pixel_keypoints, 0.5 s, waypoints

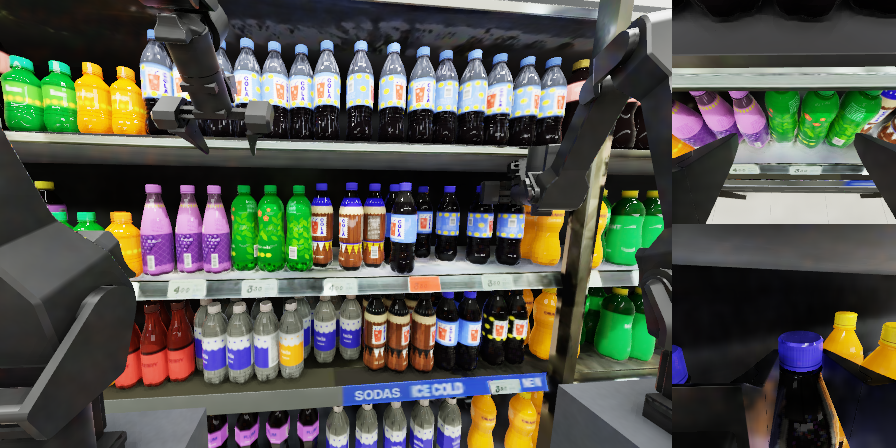R 513 -92 666, 37 -16 92, 93 5 -37, 26. L -211 -148 456, -8 54 83, 100 0 9, 86. Camera 194, 1 -99 -11

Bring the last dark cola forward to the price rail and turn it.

R697453456690451434707450421 L371295500
